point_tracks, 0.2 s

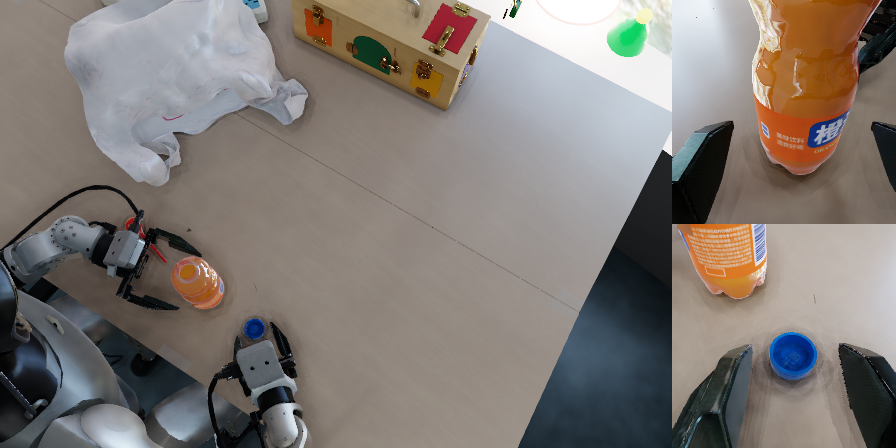R -118 166 935, -32 -69 65, 93 -34 10, 49. L -227 83 939, 92 37 13, -32 90 -30, 81. Camera 971, 0 -30 -95
0: (277.8, 407.1, 0.857)
1: (234.4, 344.5, 0.931)
2: (278.5, 327.6, 0.938)
10: (105.3, 250.4, 0.924)
11: (169.9, 311.6, 0.924)
12: (196.4, 248.5, 0.955)

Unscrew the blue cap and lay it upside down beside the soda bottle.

0: (279.4, 420.8, 0.824)
1: (233.2, 354.4, 0.897)
2: (280.0, 336.6, 0.905)
10: (80.0, 239.1, 0.913)
11: (145.0, 301.7, 0.912)
12: (173.2, 237.5, 0.942)
